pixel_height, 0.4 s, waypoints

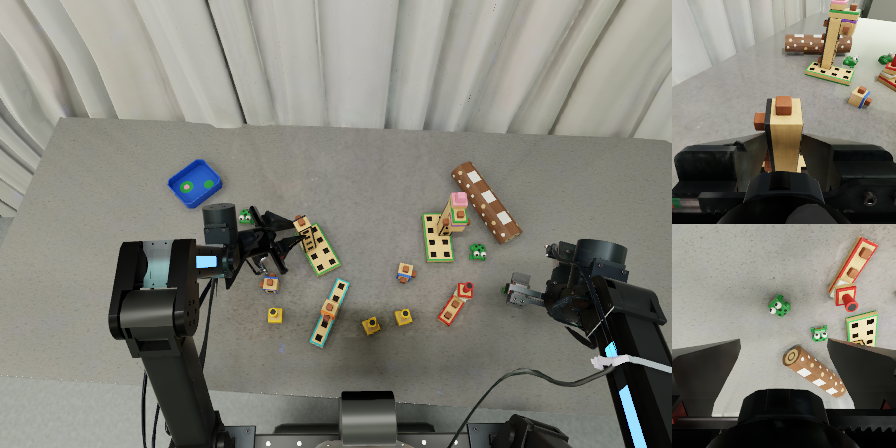R 361 743 195, 8 96 28, -95 -1 31, 79. L -101 817 375, 78 46 42, 47 1 -88, 32. Camera 936, -2 90 43, 100 2 0

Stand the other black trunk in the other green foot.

R540301193500500500500 L298232114497499502468
